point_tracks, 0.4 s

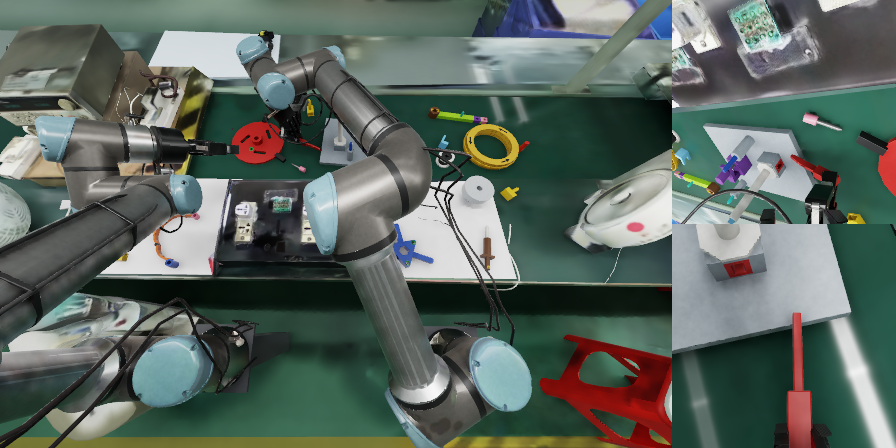R -132 -296 882, 24 42 88, -30 89 -34, 14. L -271 -192 648, 66 -16 73, -75 -23 62, 30. Camera 753, 0 -38 -93
0: (284.0, 111.7, 0.776)
1: (300.1, 135.6, 0.888)
2: (296.6, 143.3, 0.876)
10: (178.4, 146.4, 0.560)
11: (226.0, 148.9, 0.664)
12: (235.6, 149.7, 0.632)

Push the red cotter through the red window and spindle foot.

0: (286.2, 116.1, 0.809)
1: (306.3, 138.3, 0.911)
2: (305.6, 142.7, 0.904)
10: (178.5, 146.4, 0.560)
11: (226.0, 148.9, 0.664)
12: (235.7, 149.7, 0.632)
